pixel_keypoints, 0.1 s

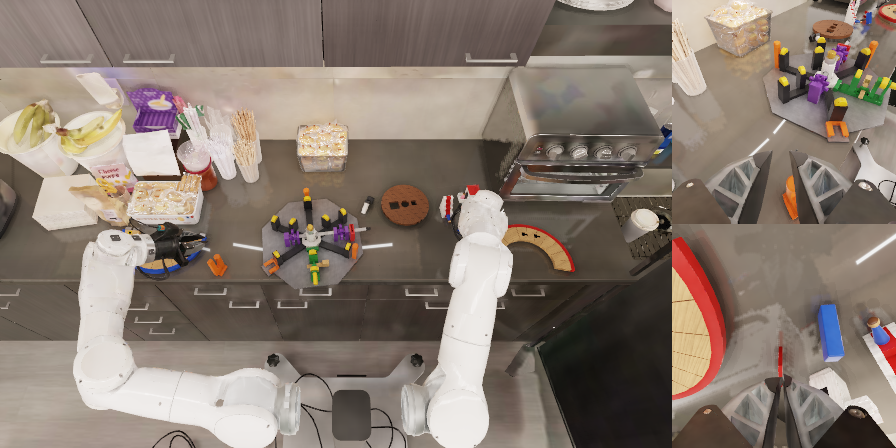R 467 -9 1366, 28 9 96, -84 -47 29, 0. L -388 46 1209, 62 -11 78, 62 68 -39, 14. Camera 1234, -1 -51 -86

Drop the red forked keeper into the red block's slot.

R644489500645497500639493500 L330533500372532499364516501
